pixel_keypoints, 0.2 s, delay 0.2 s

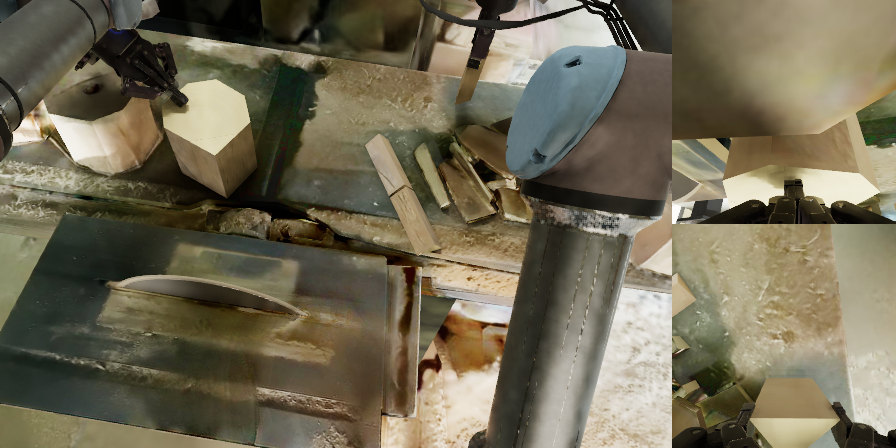R 280 -341 945, -5 50 86, 30 -82 49, 64. L -279 -225 848, 67 60 44, 39 -79 48, 1. Camera 760, 5 -50 -87

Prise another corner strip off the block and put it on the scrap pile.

R660164501639256512642235491 L288238500348309499343317502
